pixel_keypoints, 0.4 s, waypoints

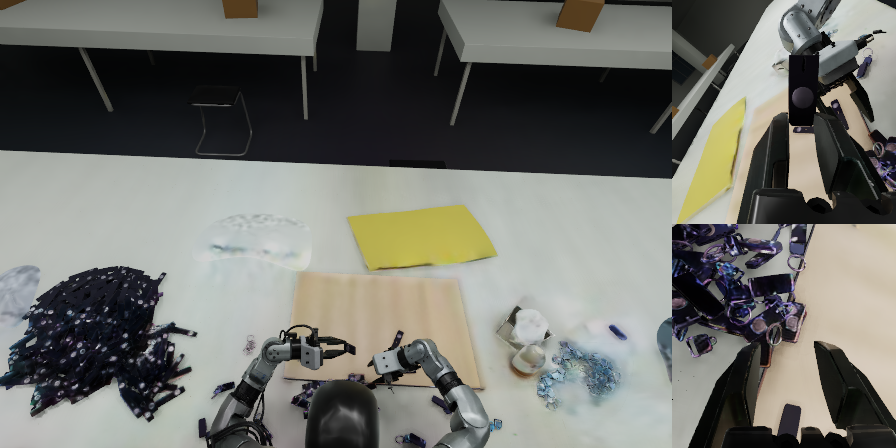R 104 412 995, -69 53 49, -26 -81 53, 37. L 16 310 904, 97 4 22, -3 100 -6, 17. Camera 1073, 2 -69 -73

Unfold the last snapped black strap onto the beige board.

R570692481527722453523683443 L459686500506690501507677499
